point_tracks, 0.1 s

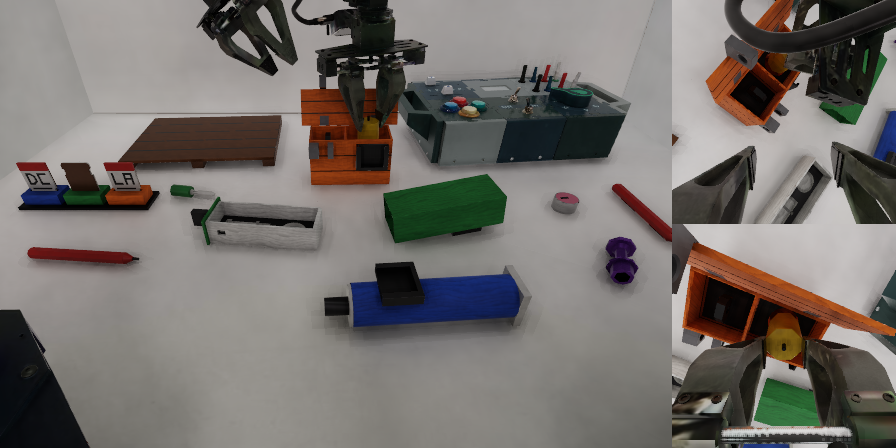R 50 -154 591, 2 81 59, 92 -24 31, 30. L -76 -214 517, 62 63 46, 55 7 -83, 49. Camera 324, -1 -80 -60
0: (372.4, 33.6, 0.520)
1: (354.3, 123.8, 0.584)
2: (383.9, 118.4, 0.599)
10: (207.4, -23.8, 0.461)
11: (290.1, 53.2, 0.488)
12: (267.3, 67.8, 0.545)

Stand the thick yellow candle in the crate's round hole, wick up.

0: (373.0, 38.1, 0.521)
1: (359.3, 127.3, 0.585)
2: (381.8, 123.1, 0.597)
10: (207.5, -23.7, 0.461)
11: (290.3, 53.2, 0.488)
12: (267.1, 68.0, 0.546)
